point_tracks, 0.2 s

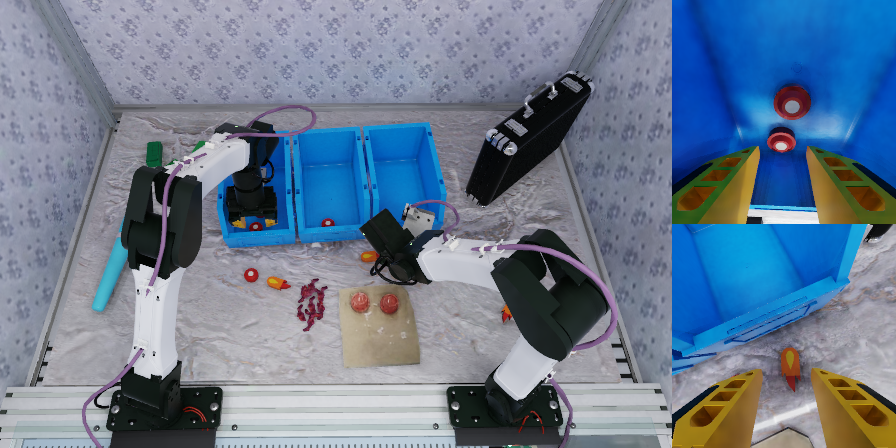R 150 60 1010, 17 -6 98, 95 28 -15, 49. L -176 -4 1053, -2 59 80, 100 -5 7, 45. Camera 934, 0 -52 -86
0: (405.6, 260.3, 0.892)
1: (391.6, 247.9, 1.015)
2: (423.2, 257.4, 1.005)
10: (248.8, 186.3, 0.957)
11: (270.5, 221.4, 1.055)
12: (240.6, 223.0, 1.051)

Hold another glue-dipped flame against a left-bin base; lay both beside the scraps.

0: (405.6, 264.2, 0.906)
1: (391.8, 253.6, 1.030)
2: (423.9, 262.2, 1.019)
10: (250.5, 189.2, 0.965)
11: (272.2, 223.5, 1.064)
12: (242.1, 225.1, 1.060)
